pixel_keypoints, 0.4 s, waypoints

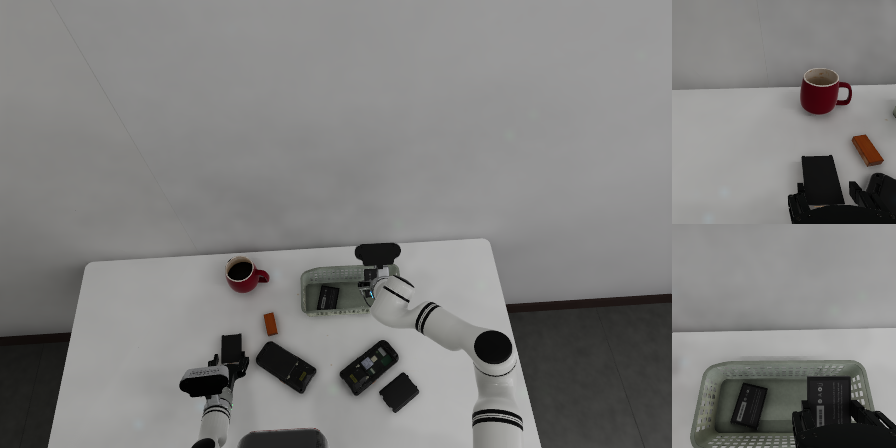R 101 153 1219, -3 5 100, 100 -5 3, 52. L -269 340 1198, -7 -33 94, 99 -9 5, 61. Camera 1275, 0 -49 -87

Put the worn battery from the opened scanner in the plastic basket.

R544605531527599528550597528 L387747500411698500376703500
